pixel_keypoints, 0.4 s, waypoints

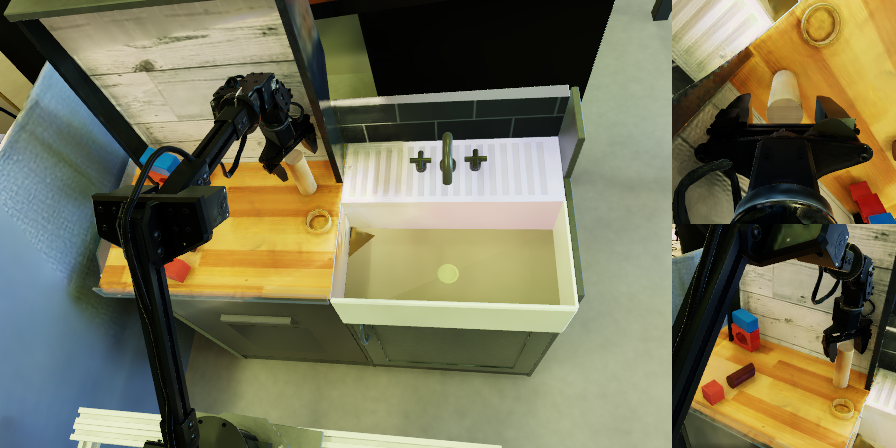R -64 -99 781, 19 45 87, -67 71 -22, 56. Camera 700, -19 -46 -87

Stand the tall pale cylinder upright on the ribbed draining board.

R435333508463401499455415515
